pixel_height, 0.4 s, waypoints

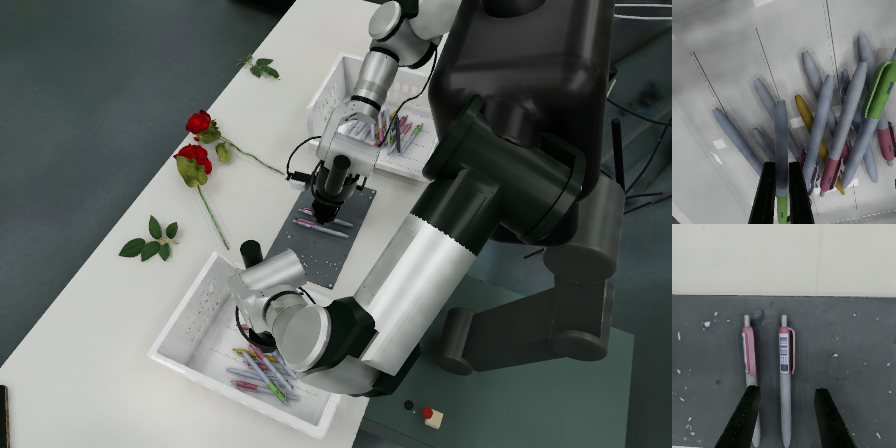R -20 973 678, -19 98 8, 37 0 93, 46. L -116 962 360, 0 100 -1, -65 -1 -76, 10. Camera 1007, 0 84 55, 100 0 0

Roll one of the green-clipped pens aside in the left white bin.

R327211034500500500501 L277310039501461501490
